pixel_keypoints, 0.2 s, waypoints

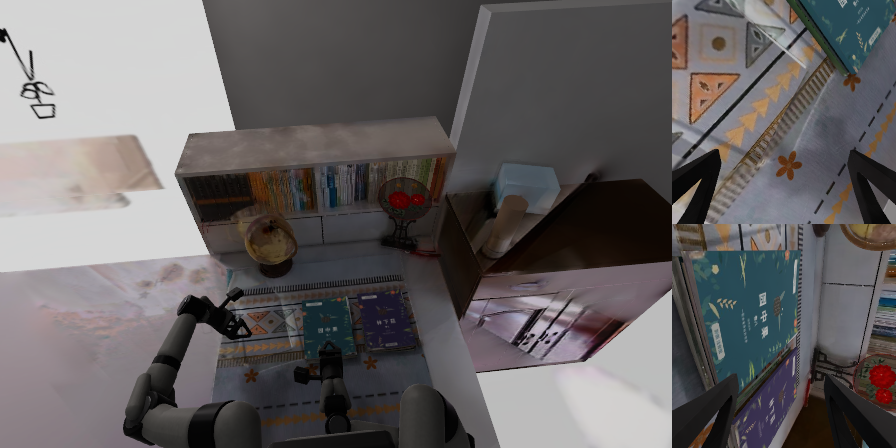R -21 403 1111, -10 -31 94, -5 -95 -32, 61. L -309 347 1158, 60 54 59, 66 10 -75, 89. Camera 1204, -3 -70 -71

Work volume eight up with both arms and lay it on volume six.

R499736503497714504495677505 L377636500413664503400650497
